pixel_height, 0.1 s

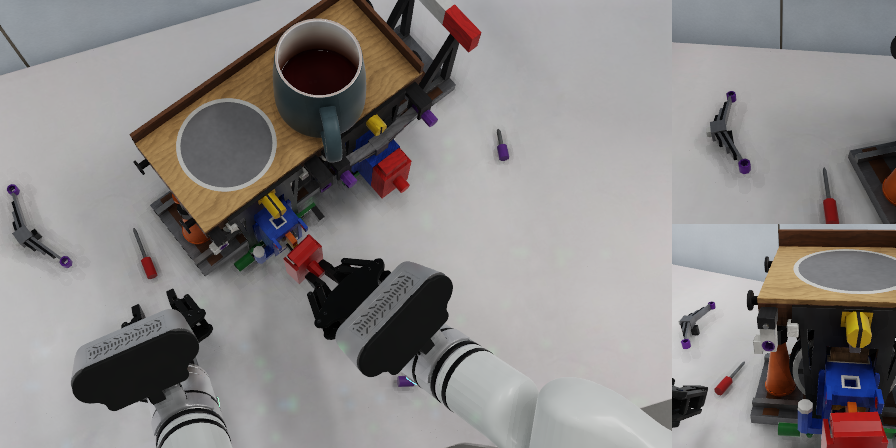R -15 856 211, -57 61 55, 70 0 72, 12. L -181 868 179, -31 68 66, 91 0 42, 31. Camera 922, 0 96 30, 100 0 0

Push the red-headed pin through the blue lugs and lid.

R322276066500500500488 L151280041500501499497
